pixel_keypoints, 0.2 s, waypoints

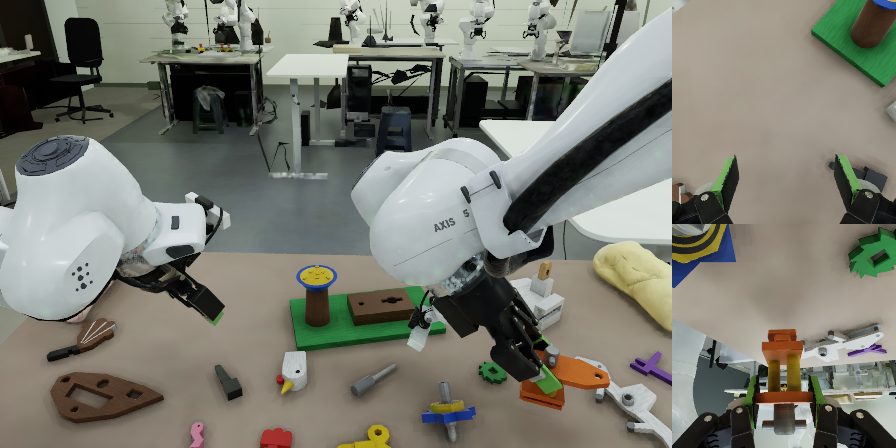R 273 188 604, 66 75 9, 36 -42 84, 47. L -216 126 730, 19 55 81, 81 38 -45, 87. Camera 541, 0 -89 -45

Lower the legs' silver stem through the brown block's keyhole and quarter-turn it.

R649595487697714526697694470 L322545484385623484345590478
